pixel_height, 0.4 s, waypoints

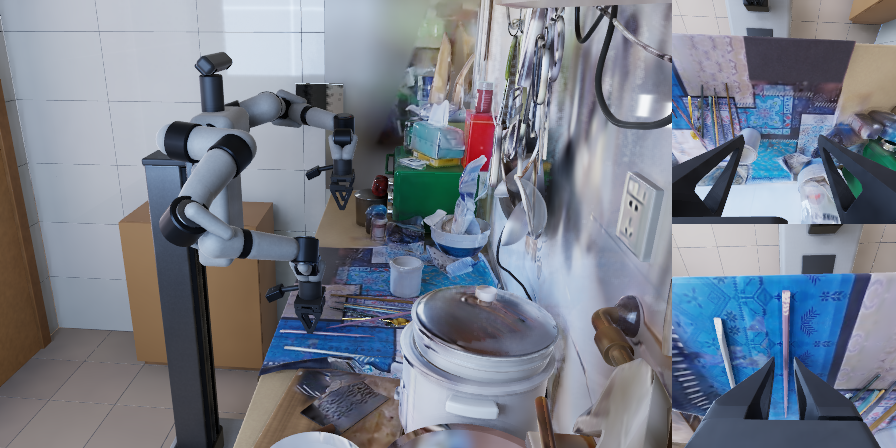R -64 743 1279, 0 100 0, 12 0 99, 24. L 21 535 1662, 1 100 0, 8 0 100, 89. Camera 765, 0 34 94, 100 0 0

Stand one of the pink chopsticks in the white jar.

R311330011500500500501 L344202230500500500499
